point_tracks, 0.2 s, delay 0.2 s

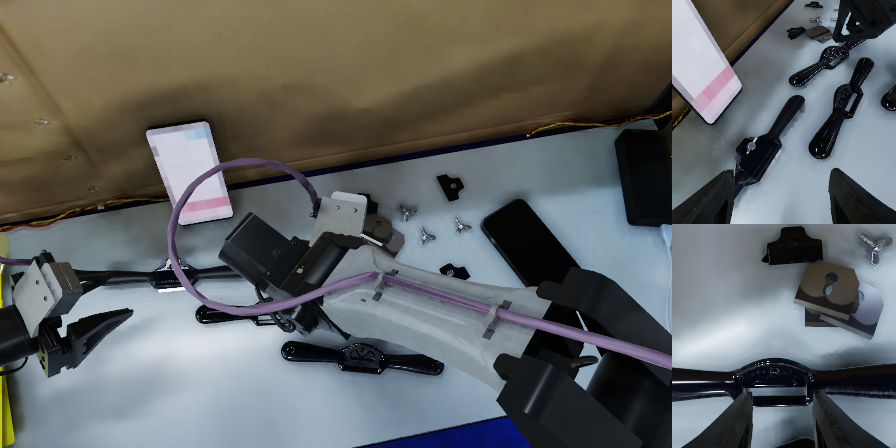R 2 51 727, 14 -12 98, 98 17 -12, 30. L -261 84 652, 74 -28 61, 57 74 -35, 49. Camera 739, 0 -42 -91
0: (322.1, 284.7, 0.609)
1: (318.5, 260.4, 0.730)
2: (356.8, 267.2, 0.724)
10: (-5.1, 339.4, 0.579)
11: (123.3, 321.3, 0.640)
12: (97.4, 273.9, 0.664)

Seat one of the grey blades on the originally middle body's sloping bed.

0: (328.0, 263.6, 0.601)
1: (321.0, 243.9, 0.722)
2: (363.9, 253.7, 0.716)
10: (-5.0, 339.3, 0.579)
11: (123.4, 321.4, 0.641)
12: (97.5, 273.9, 0.665)
